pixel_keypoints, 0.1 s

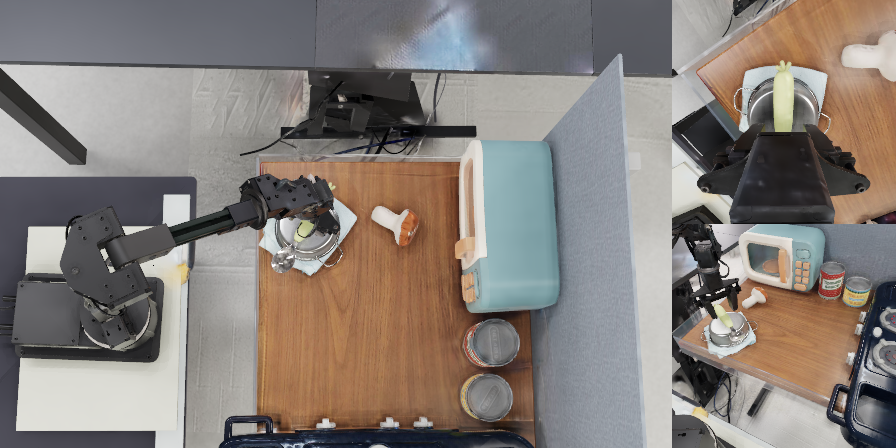R -40 -7 1225, 0 17 98, 86 50 -9, 37. Camera 1288, 1 -18 -98

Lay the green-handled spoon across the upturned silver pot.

R481511466462513470506551469
